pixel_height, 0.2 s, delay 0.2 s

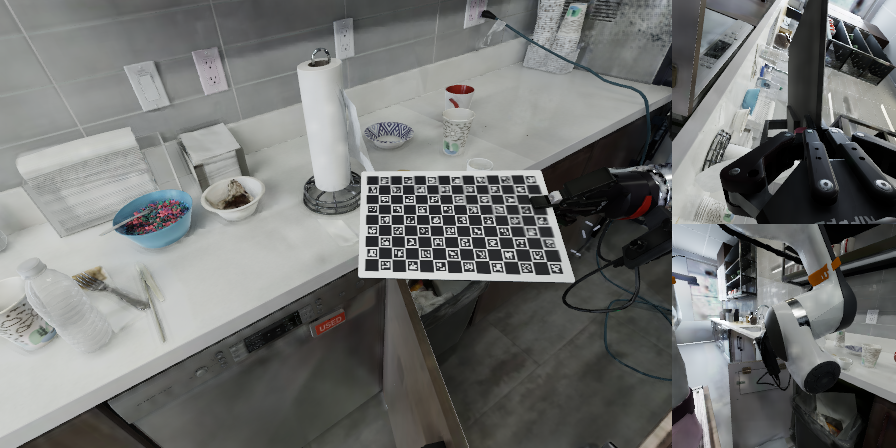R 293 347 437, -100 -1 -8, 4 -95 -32, 7. Camera 514, -5 64 77, 100 8 0

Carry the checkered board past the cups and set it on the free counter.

R585176156500506499493
